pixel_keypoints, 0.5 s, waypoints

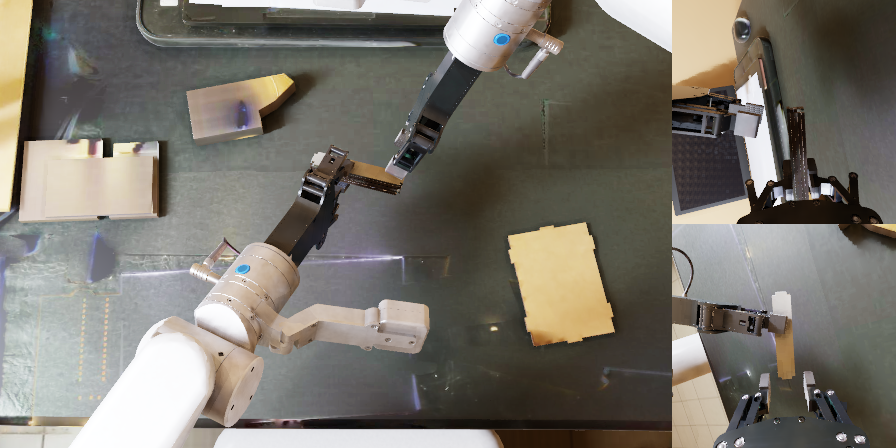R 65 -70 769, -35 55 75, 26 -72 65, 32. L 4 -46 803, 44 -63 64, -11 68 73, 14. Camera 856, -2 -27 -96

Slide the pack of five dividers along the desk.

R728284458632410478650345474 L405542489464451495466427511
